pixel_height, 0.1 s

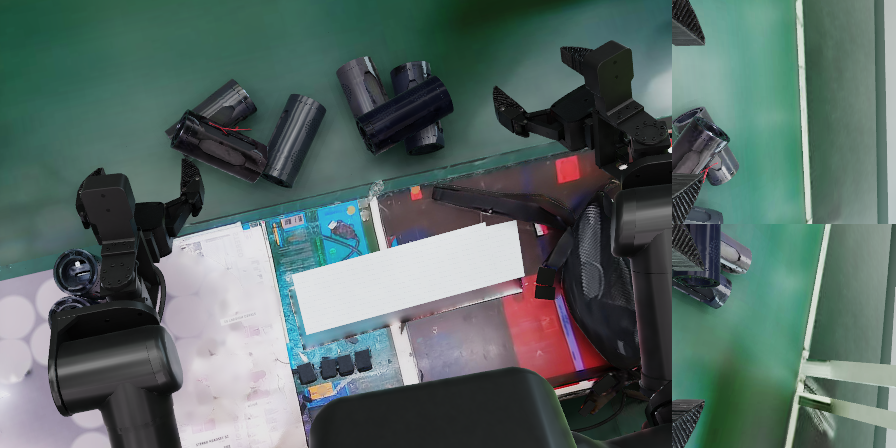R 265 1007 404, -43 58 69, 85 1 52, 105. L -261 1003 266, -9 57 82, 99 -1 12, 105. Camera 1206, 0 98 18, 100 0 0

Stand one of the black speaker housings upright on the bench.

R520073194500499499500
